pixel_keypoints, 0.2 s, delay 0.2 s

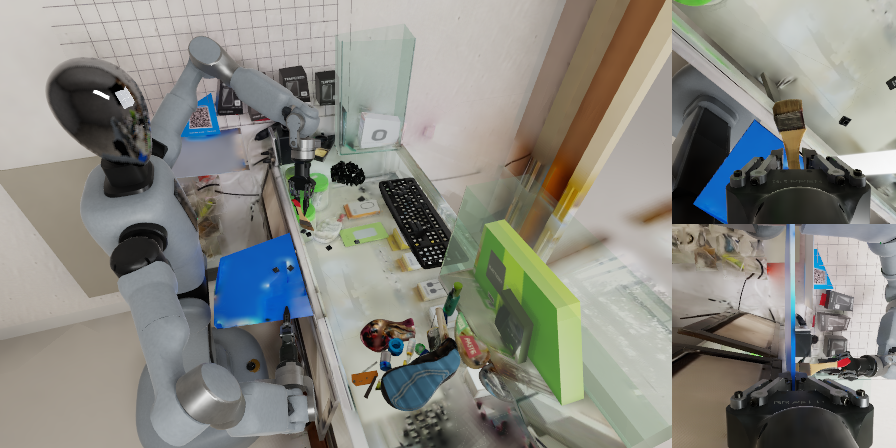R -147 255 1148, -13 -70 71, 0 -71 -70, 4. L -115 -39 1295, -4 94 32, 90 18 -40, 23. Camera 983, 0 -71 -70

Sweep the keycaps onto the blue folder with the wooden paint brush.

R453683500451630497450625503 L461446468458500474454497469
